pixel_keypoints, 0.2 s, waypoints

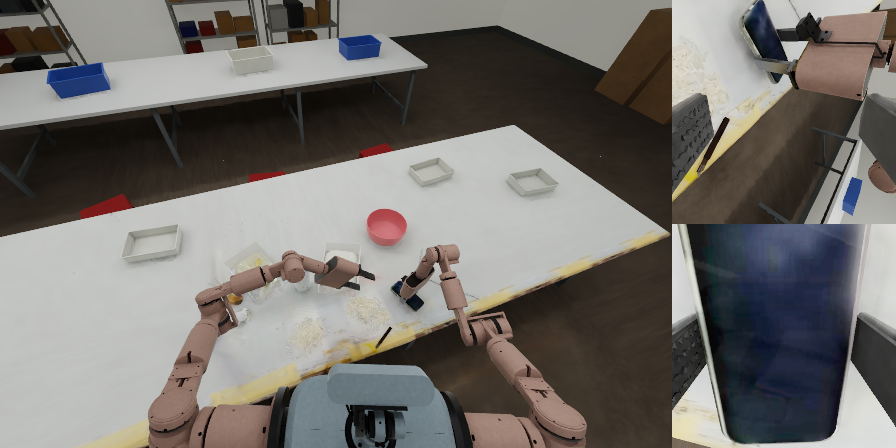R 322 320 1265, -6 65 76, 77 -46 45, 75. L 110 225 1105, 81 34 48, 58 -55 -60, 82. Camera 1206, 2 -65 -76

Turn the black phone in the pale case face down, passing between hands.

R566576445549607435552584450 L503575500538577497519596503
